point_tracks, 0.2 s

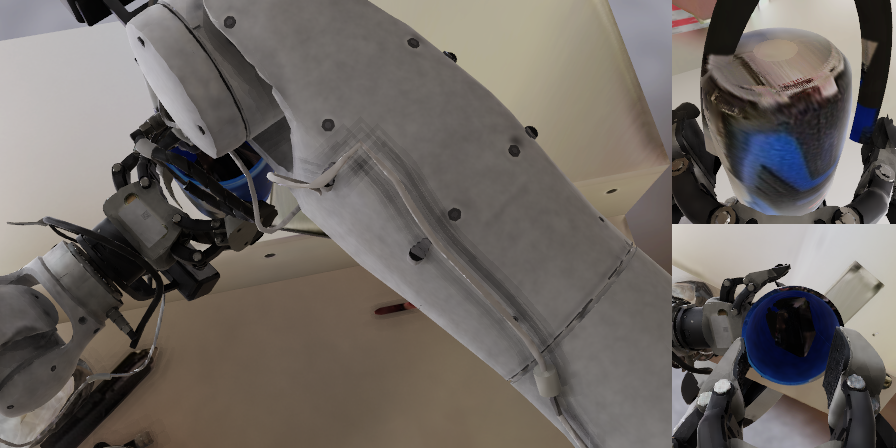R -103 -87 636, -27 0 96, 78 -58 22, 61. L -97 -60 730, 73 -66 18, -69 -68 25, 116. Camera 950, 0 -35 -94
0: (224.1, 87.0, 0.520)
1: (158.9, 141.1, 0.627)
2: (245.0, 82.8, 0.645)
10: (122.1, 246.6, 0.709)
11: (178.0, 106.5, 0.748)
12: (278.0, 208.2, 0.713)

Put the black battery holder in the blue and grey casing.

0: (225.7, 85.7, 0.520)
1: (159.9, 140.4, 0.627)
2: (246.7, 81.6, 0.644)
10: (122.1, 246.4, 0.709)
11: (192.0, 120.6, 0.743)
12: (262.9, 192.9, 0.718)
